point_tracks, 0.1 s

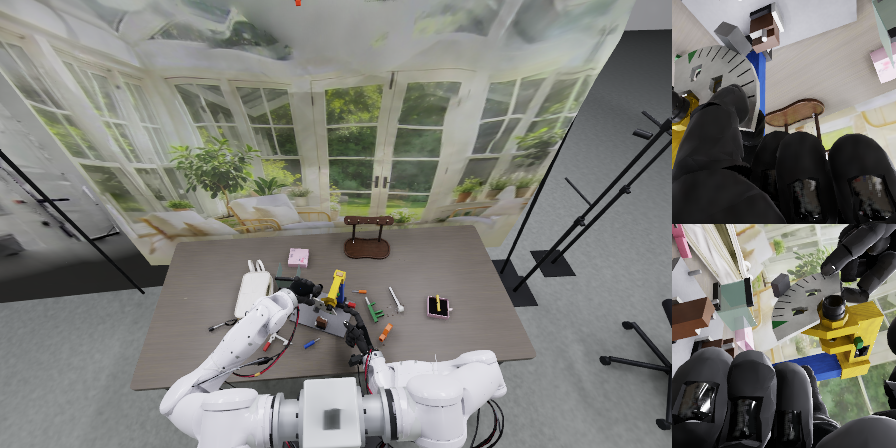R 22 361 1112, -76 -64 -13, -3 23 -97, 73, tips -46 -106 209, -32 -196 207, -10 -118 108, 4 -116 106, 15 -113 97. L -73 281 1120, 48 65 59, 23 -74 63, 2, tips -2 151 192, 1 147 175, -8 128 111, 4 125 96, 20 119 86. Camera 1268, -1 -65 -76
0: (366.3, 340.9, 1.128)
1: (342.1, 315.3, 1.157)
2: (341.8, 329.0, 1.067)
3: (-0.046, -0.106, 0.209)
4: (-0.032, -0.196, 0.207)
5: (-0.010, -0.118, 0.108)
6: (0.004, -0.116, 0.106)
7: (0.015, -0.113, 0.097)
10: (298.6, 282.3, 1.049)
11: (317.2, 296.8, 1.127)
12: (315.6, 302.2, 1.113)
13: (-0.002, 0.151, 0.192)
14: (0.001, 0.147, 0.175)
15: (-0.008, 0.128, 0.111)
16: (0.004, 0.125, 0.096)
17: (0.020, 0.119, 0.086)

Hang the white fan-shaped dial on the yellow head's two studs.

0: (366.3, 340.8, 1.128)
1: (342.1, 315.0, 1.158)
2: (341.9, 329.1, 1.066)
6: (0.004, -0.116, 0.107)
7: (0.015, -0.113, 0.096)
10: (298.6, 281.7, 1.050)
11: (317.1, 296.5, 1.128)
12: (315.7, 301.3, 1.115)
13: (-0.003, 0.151, 0.192)
14: (0.001, 0.148, 0.175)
